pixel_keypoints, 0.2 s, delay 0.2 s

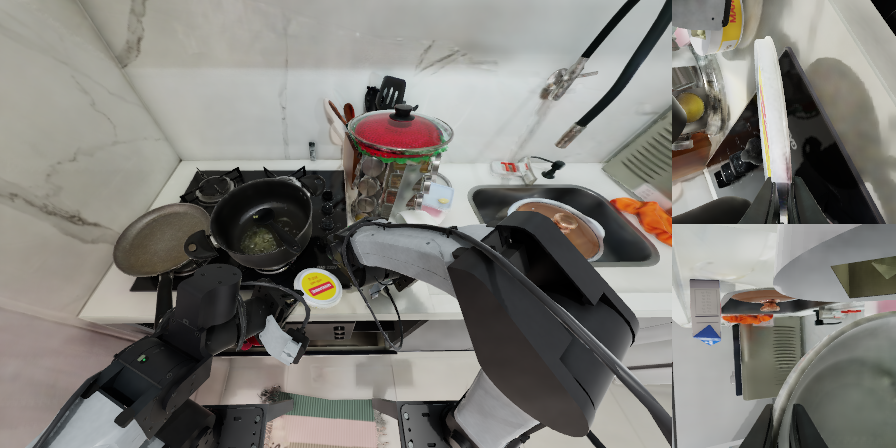R 195 79 508, 83 -5 55, -40 -75 53, 9. L -81 149 451, 59 -5 80, -40 84 35, 8. Camera 554, 1 -60 -80

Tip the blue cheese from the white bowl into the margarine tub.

R549567500591559492585548485 L407643500460613497462603503
